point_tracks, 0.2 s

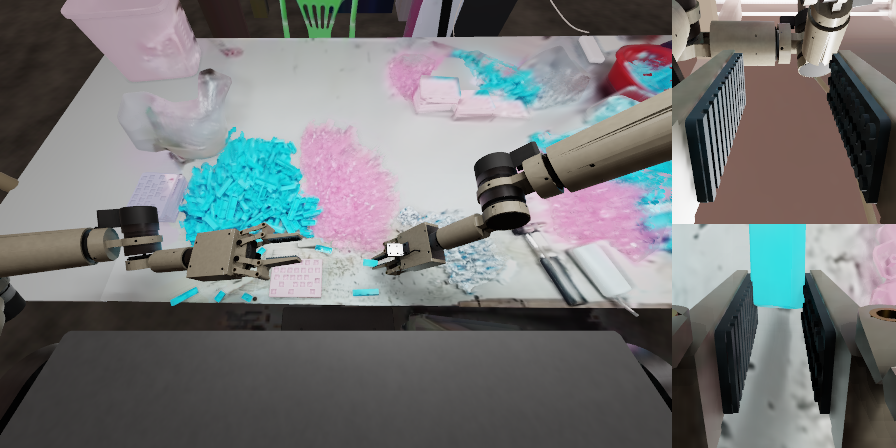R 110 102 595, -47 36 80, -1 -91 41, 16. L -73 40 377, 97 -11 -22, -1 -91 41, 30. Base. Head 0 66. Camera 640, -1 -41 -91
0: (412.3, 250.6, 0.499)
1: (378.8, 269.9, 0.588)
2: (377.6, 256.3, 0.602)
10: (229.3, 254.6, 0.404)
11: (293.0, 234.4, 0.388)
12: (290.9, 263.3, 0.367)
base: (0.000, 0.000, 0.000)
head: (0.000, 1.150)

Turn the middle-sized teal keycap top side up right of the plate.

0: (412.3, 250.6, 0.499)
1: (378.7, 269.0, 0.589)
2: (377.7, 257.1, 0.601)
10: (229.3, 254.5, 0.404)
11: (293.0, 233.9, 0.388)
12: (290.9, 263.7, 0.367)
head: (0.000, 1.148)
